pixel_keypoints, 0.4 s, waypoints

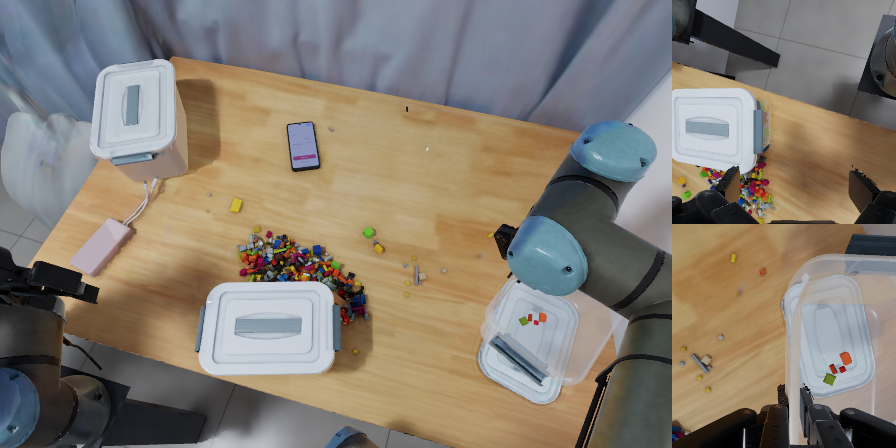R 315 85 688, 7 53 85, 72 56 -41, 12. L -400 117 612, 39 43 81, -92 20 34, 88. Camera 897, 0 -48 -88

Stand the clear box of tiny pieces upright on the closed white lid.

R601508488586558487593571491 L156575500217620500266606500
